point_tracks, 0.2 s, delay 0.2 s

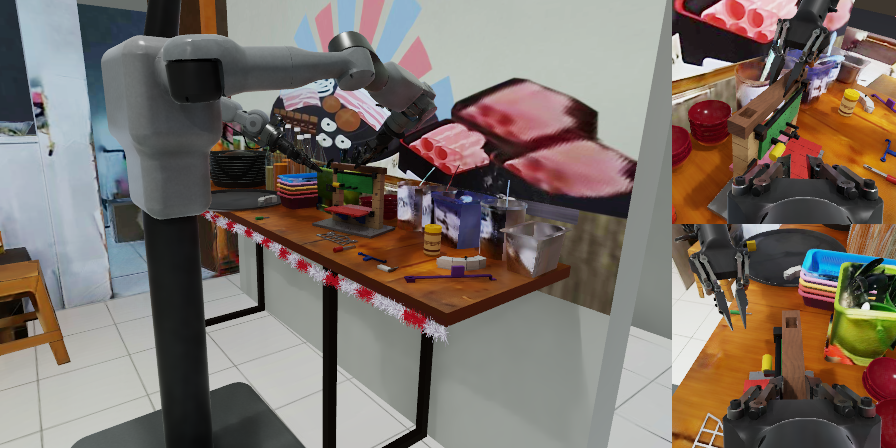R 77 -194 1493, -55 57 61, 63 -19 75, 26. L -57 -182 1501, 80 57 -17, -27 9 -96, 20. Camera 399, 1 -97 -25
0: (380.8, 141.9, 1.419)
1: (354.7, 166.8, 1.475)
2: (362.9, 165.5, 1.510)
10: (291.2, 150.9, 1.521)
11: (317.2, 170.1, 1.482)
12: (320.8, 170.4, 1.520)

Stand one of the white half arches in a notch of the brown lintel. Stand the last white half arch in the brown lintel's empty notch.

0: (380.2, 142.6, 1.420)
1: (353.1, 167.7, 1.471)
2: (363.2, 166.2, 1.514)
10: (275.7, 148.2, 1.545)
11: (295.7, 172.5, 1.500)
12: (304.5, 170.0, 1.562)
